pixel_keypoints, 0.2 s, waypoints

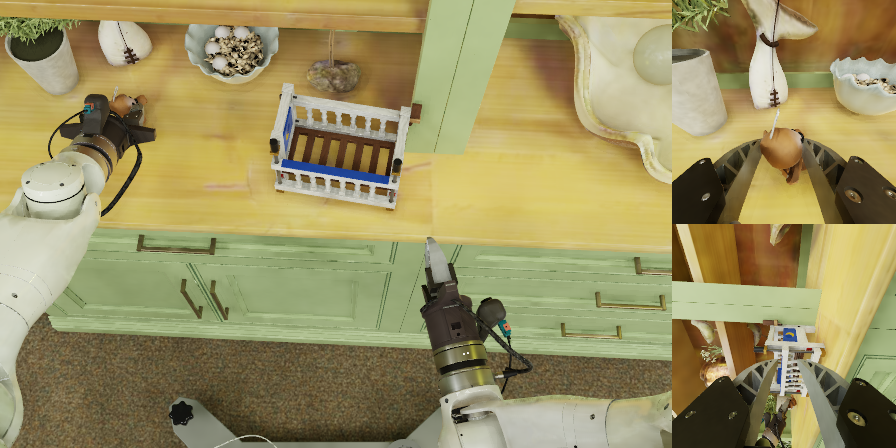R 139 34 1029, -18 -90 40, 4 40 92, 22. L -359 -200 1176, 4 -61 79, 100 5 -1, 33. Camera 1048, 0 -40 -92

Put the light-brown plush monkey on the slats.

R613650500594526498592543502 L267378501295325501283324500
